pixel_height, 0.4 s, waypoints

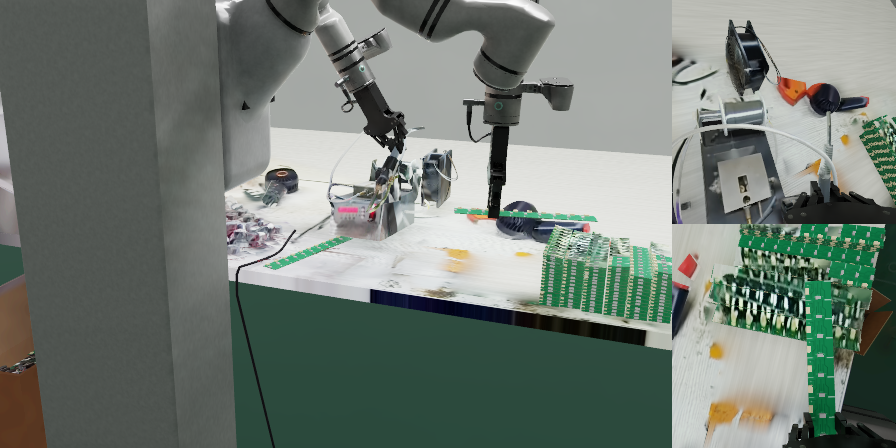R 254 345 1201, -3 100 0, -14 0 -99, 30. L 115 297 1443, 49 87 2, 66 -36 -66, 13. Camera 487, 0 30 95, 100 0 0

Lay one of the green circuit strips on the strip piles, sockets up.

R556215127501521502479 L397147190500500500487
